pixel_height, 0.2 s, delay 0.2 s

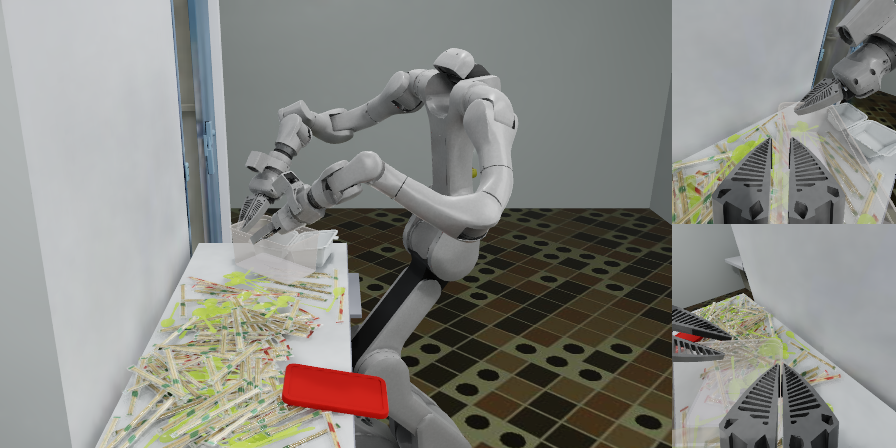R -256 661 1775, -41 69 -59, -78 6 62, 3. L -197 644 1666, -62 60 50, 62 -1 78, 31. Camera 860, 0 34 94, 100 0 0

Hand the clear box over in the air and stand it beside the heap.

R243229198500500500497 L259243198500500500492
